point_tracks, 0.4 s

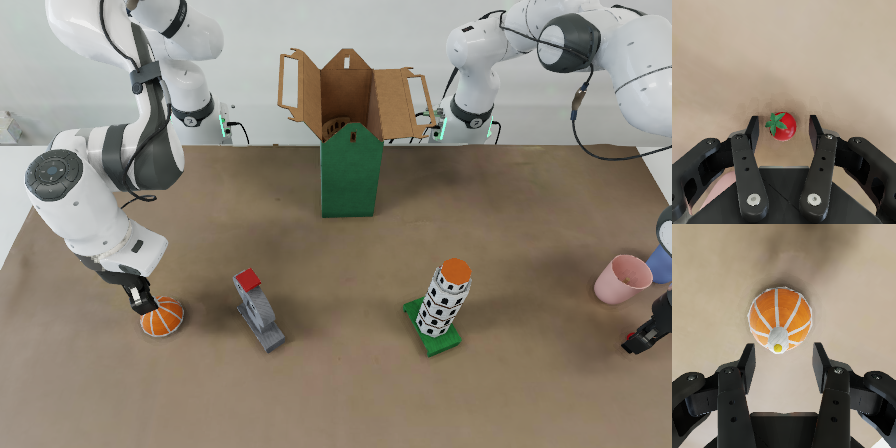R -350 133 833, -1 57 82, 48 72 -50, 51. L 604 232 904, -3 57 82, -82 45 -34, 54. Camera 878, 2 -58 -81
0: (122.5, 263.4, 0.735)
1: (141.9, 280.7, 0.851)
2: (152.2, 311.3, 0.816)
10: (674.8, 315.3, 0.806)
11: (625.2, 349.6, 0.892)
12: (647.0, 329.7, 0.917)

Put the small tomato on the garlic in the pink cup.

0: (122.7, 263.3, 0.735)
1: (142.1, 280.9, 0.850)
2: (152.2, 311.2, 0.816)
10: (673.8, 314.5, 0.808)
11: (625.2, 348.5, 0.894)
12: (645.8, 329.5, 0.919)
